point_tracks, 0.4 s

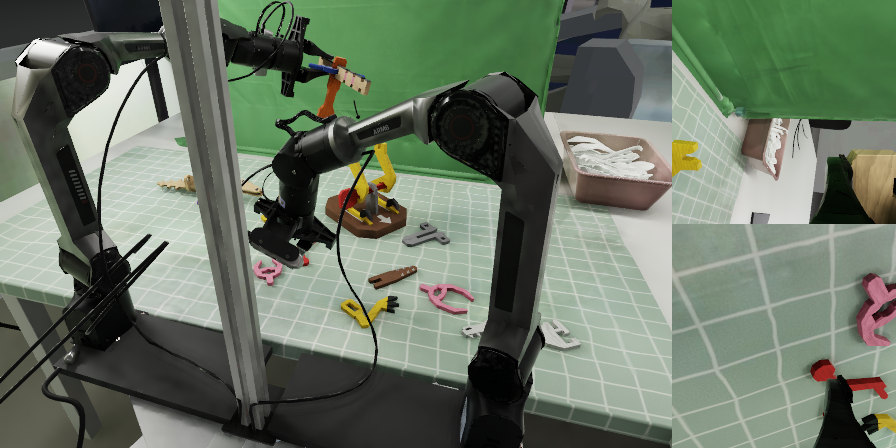R -77 39 757, -13 57 81, -89 -43 16, 36. L -25 -321 861, 76 -9 64, 25 -87 -42, 24. Camera 531, 0 -84 -54
0: (296.0, 205.2, 0.659)
1: (306.5, 253.4, 0.752)
2: (278.6, 239.4, 0.761)
10: (271.9, 53.5, 0.784)
11: (326.0, 52.0, 0.852)
12: (320.7, 74.6, 0.870)

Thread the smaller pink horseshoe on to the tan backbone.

0: (278.1, 222.0, 0.659)
1: (294.4, 258.9, 0.763)
2: (262.9, 254.7, 0.760)
10: (271.9, 53.5, 0.784)
11: (324.6, 58.3, 0.857)
12: (322.2, 68.5, 0.865)
